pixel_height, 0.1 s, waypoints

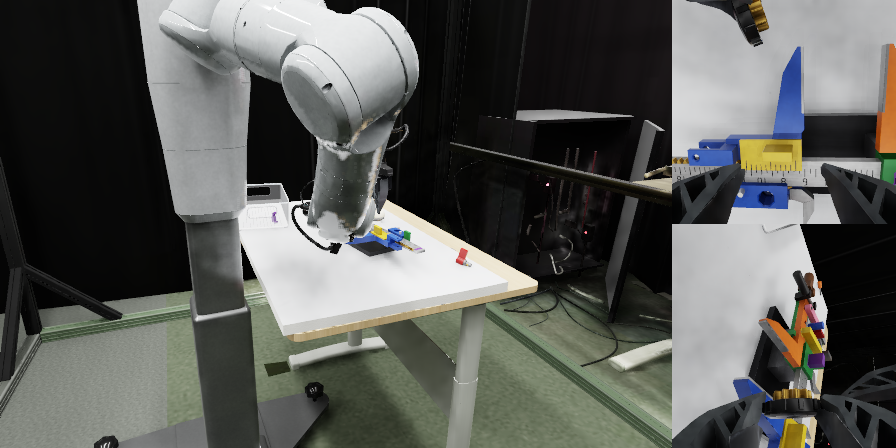R 22 305 923, 4 37 93, 25 -90 35, 34. L 89 290 995, 6 100 -4, -49 6 87, 45. Camera 422, 0 32 95, 100 0 0

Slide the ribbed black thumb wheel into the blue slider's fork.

R357227108492490465466 L378208129507495505501
